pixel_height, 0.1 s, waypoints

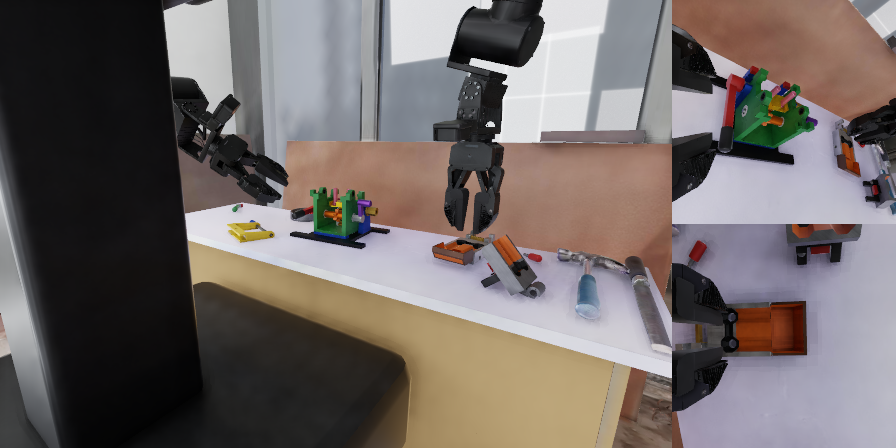R 264 173 667, -1 100 2, -70 -1 71, 23. L -129 120 803, 81 58 13, -20 47 -86, 40. Camera 231, 0 25 97, 100 0 0

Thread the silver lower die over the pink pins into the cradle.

R472228056499500500502 L281189111501500500501
